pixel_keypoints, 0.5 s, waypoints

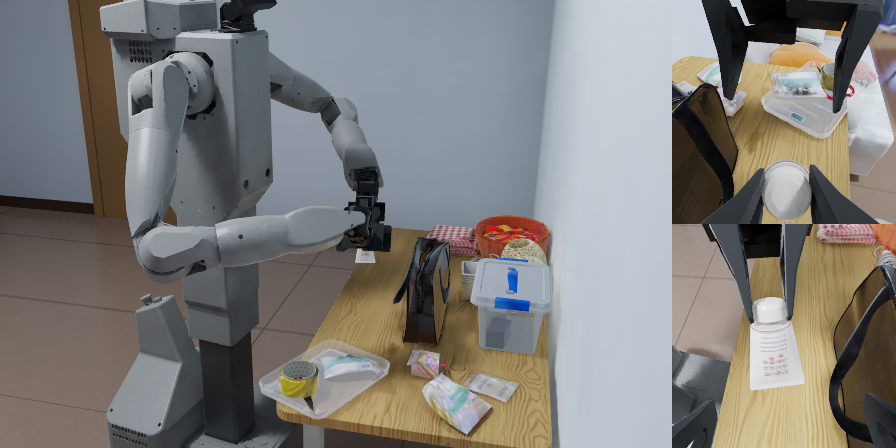R 79 51 1806, 15 26 95, 99 3 -17, 90. L 80 23 1885, -6 66 -75, -100 -3 5, 27. Base. Head 0 57. Camera 907, 0 -94 -34

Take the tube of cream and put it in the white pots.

R501540473502557477539569457 L538446526533485527540486528 B500500499
